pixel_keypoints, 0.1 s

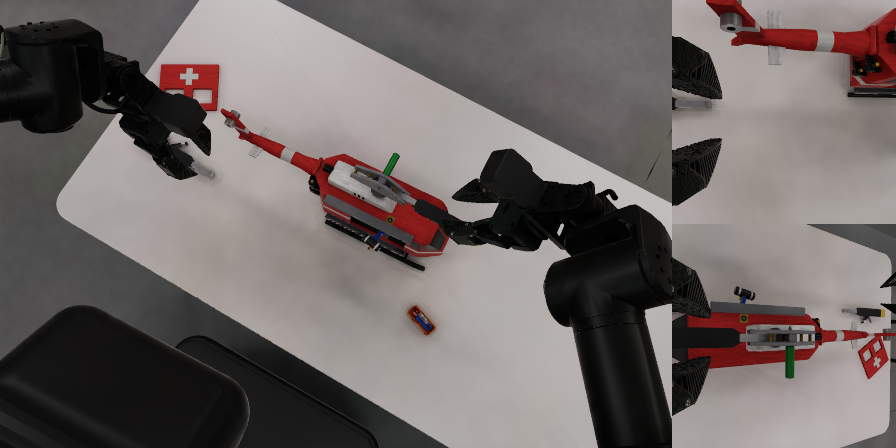R 176 -21 986, -52 -7 85, 48 -85 22, 36. L -233 -105 1107, 33 41 85, -47 85 -23, 37. Camera 1179, 0 -26 -97

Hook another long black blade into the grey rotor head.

R675486500607505499625454501 L309357512337433512355389513
